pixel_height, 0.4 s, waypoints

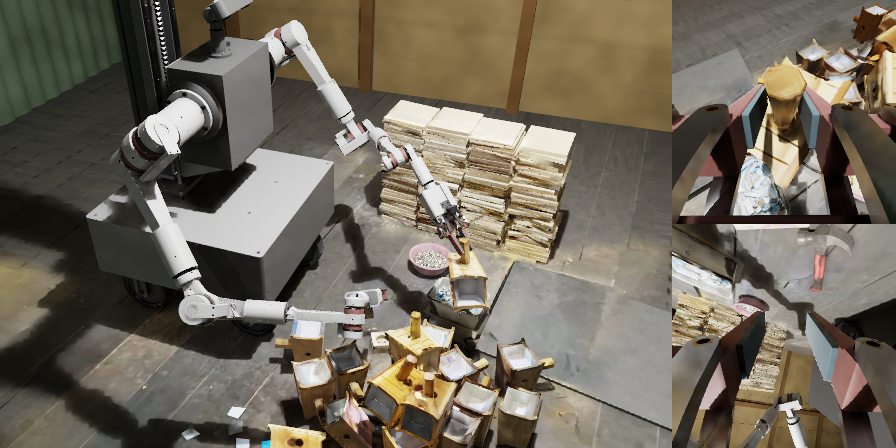R 100 1187 1377, 18 61 77, -98 20 6, 37. L 357 1063 1437, 45 59 -67, -85 6 -52, 27. Camera 1412, 0 56 83, 100 0 0

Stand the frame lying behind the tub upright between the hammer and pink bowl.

R371296223499500501499 L433235339499525490473
